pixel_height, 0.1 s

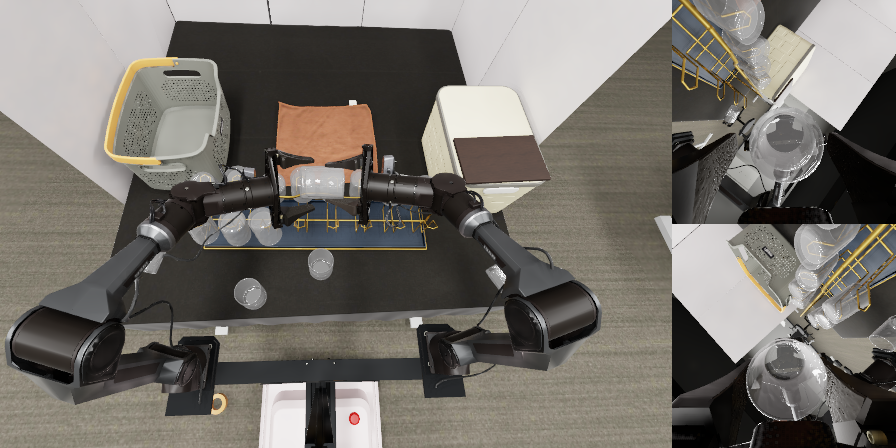R 16 538 330, -94 24 24, 2 74 -67, 67. L -35 537 322, 90 25 35, -1 -80 60, 97. Camera 850, 4 92 40, 100 -4 0

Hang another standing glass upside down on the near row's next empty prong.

R333183312500500500489 L309182313500499500460
